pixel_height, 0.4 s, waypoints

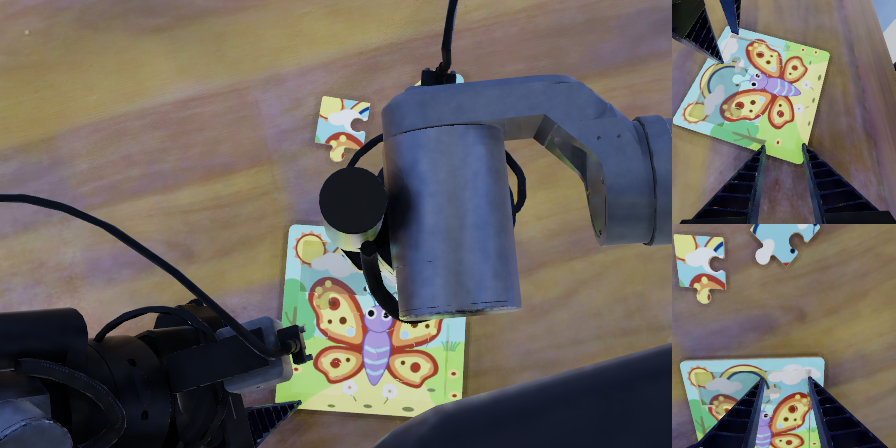R 67 867 155, 1 99 14, 100 0 -7, 45. L -40 871 58, 66 73 16, 27 -4 -96, 39. Camera 888, 0 98 20, 100 0 0

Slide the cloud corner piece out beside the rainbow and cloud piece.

R421256015500500500501 L279382011499500502501
